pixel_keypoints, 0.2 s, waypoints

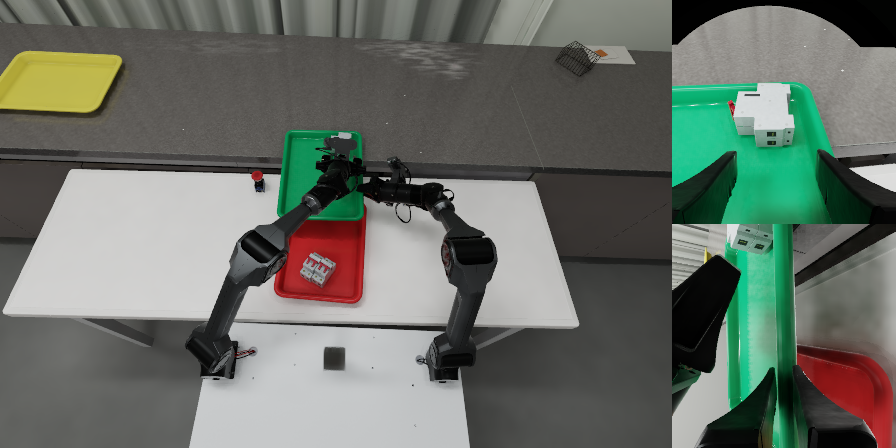R 79 -105 1068, -82 -14 56, 46 44 78, 11. L 20 -198 1071, 8 -49 87, 99 11 -3, 63. Camera 1001, 2 -48 -87

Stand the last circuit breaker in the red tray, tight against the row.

R563454501525446505528450497 L505418517522399516492395515
